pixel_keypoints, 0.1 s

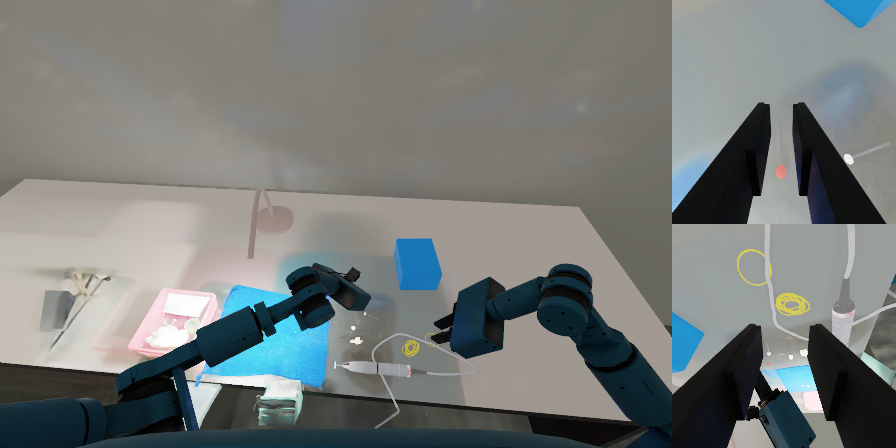R 232 240 713, -43 51 75, -39 64 -66, 29. L 52 183 874, 40 27 88, 76 44 -48, 14. Base. Camera 770, -1 -73 -69

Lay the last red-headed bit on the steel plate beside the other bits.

R644637500605645503601677497 L501590491523600494515593490 B500500500
